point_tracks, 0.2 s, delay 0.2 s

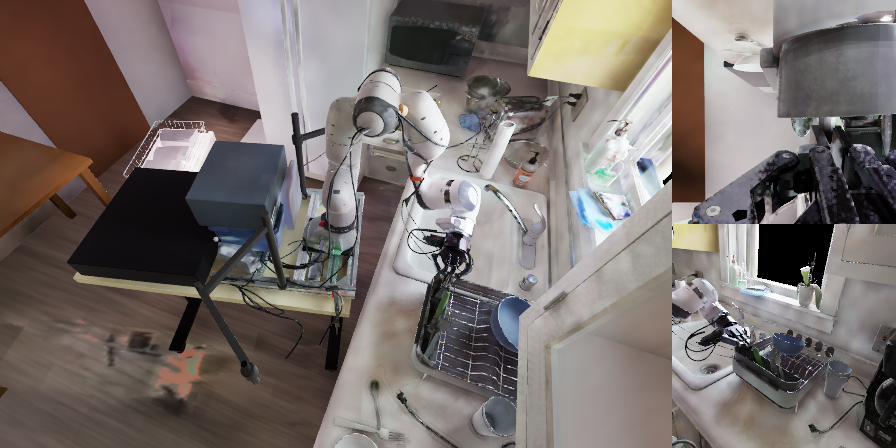R 338 187 1023, -34 89 -30, 93 28 -23, 11. Camera 1097, 0 -62 -79
0: (454.5, 249.1, 1.059)
1: (440.4, 283.0, 1.027)
2: (450.3, 286.2, 1.020)

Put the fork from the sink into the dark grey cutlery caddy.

0: (454.5, 249.1, 1.059)
1: (437.9, 282.2, 1.028)
2: (452.9, 287.0, 1.018)
